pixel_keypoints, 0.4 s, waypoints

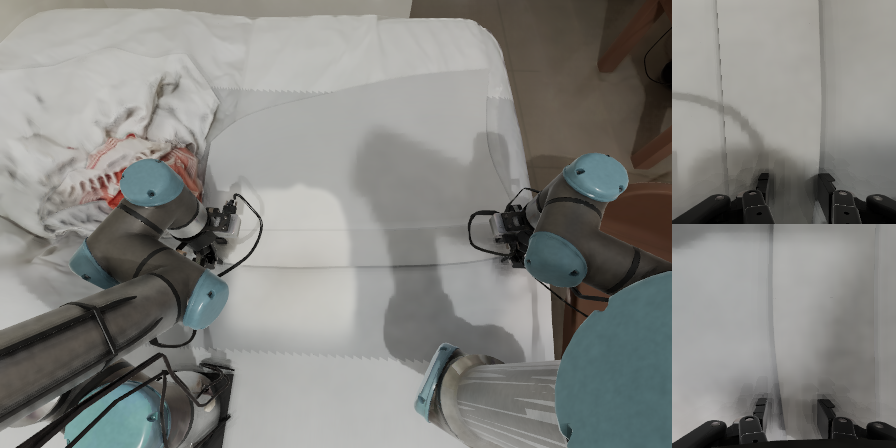R 381 58 775, 2 41 91, -7 -91 41, 44. L -267 63 786, 2 41 91, -8 91 -41, 43. Camera 757, -2 -41 -91

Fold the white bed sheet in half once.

R694508502671556504664520500 L364510502381563500387520503
